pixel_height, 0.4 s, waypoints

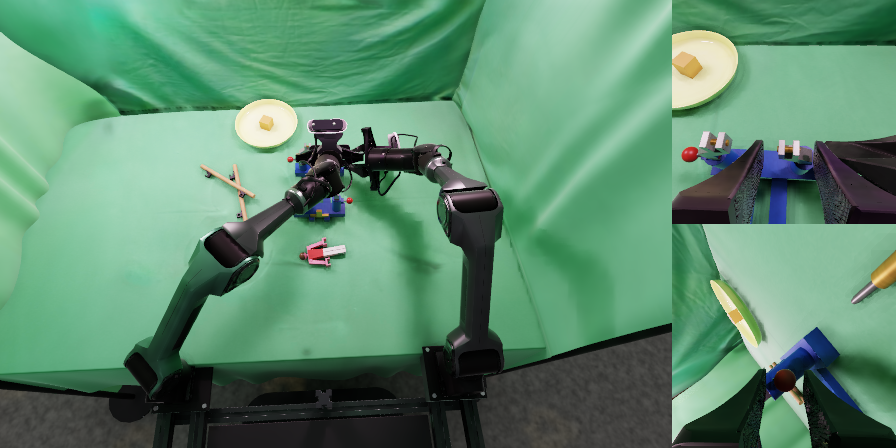R 45 819 614, -79 50 35, 19 75 -63, 30. L -8 777 611, -1 64 77, 100 -1 3, 42. Camera 883, 1 89 46, 100 -1 0

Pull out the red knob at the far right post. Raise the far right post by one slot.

R349160064500500500475 L330150106500500500465
